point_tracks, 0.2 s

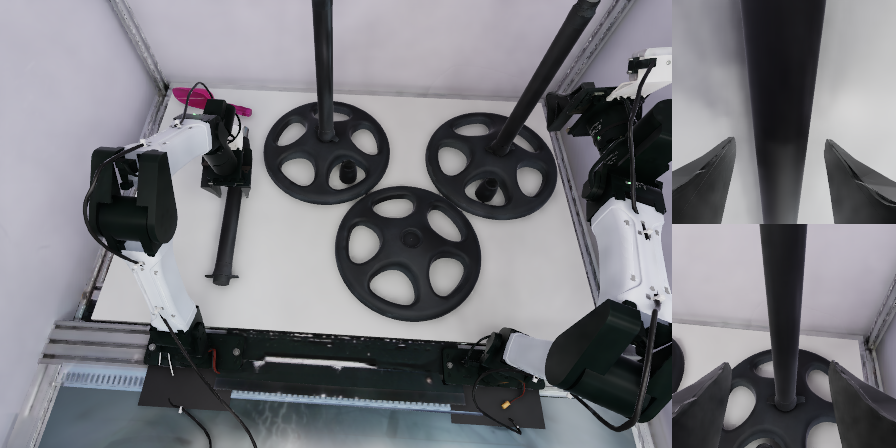R 421 -229 662, -8 -89 44, 100 -7 4, 72. L -256 -82 936, -1 26 96, 100 1 0, 65. Camera 825, 0 -46 -89
0: (601.6, 148.8, 0.609)
1: (549.5, 95.4, 0.660)
2: (600.2, 92.4, 0.663)
10: (219.0, 171.9, 0.820)
11: (250.3, 191.2, 0.936)
12: (216.0, 190.8, 0.935)

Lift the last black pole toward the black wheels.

0: (601.7, 148.7, 0.609)
1: (549.5, 95.5, 0.660)
2: (600.5, 92.4, 0.663)
10: (219.9, 176.1, 0.828)
11: (250.9, 195.4, 0.943)
12: (217.1, 194.9, 0.943)
